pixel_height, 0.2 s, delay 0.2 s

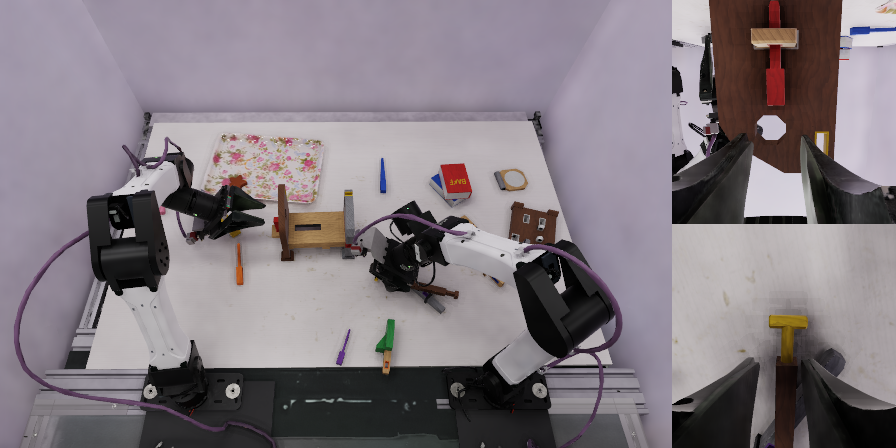R 127 921 425, -47 88 9, 25 3 97, 30. L -170 830 538, 79 61 2, -3 0 100, 37. Camera 952, 0 85 53, 100 0 0

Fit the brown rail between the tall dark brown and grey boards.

R390277033502501500499 L257215122500500500499
